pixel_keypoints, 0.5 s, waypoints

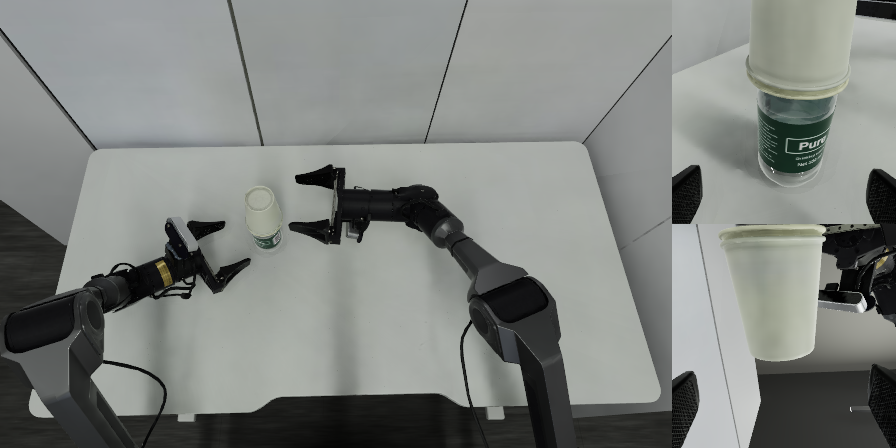R -67 -39 827, -100 -4 7, -7 87 -49, 94. L -211 41 914, 77 -35 53, 57 74 -35, 95. Camera 918, 1 -42 -91

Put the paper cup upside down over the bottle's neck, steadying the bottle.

R530471498467427499460510496 L339566495410564494383500495
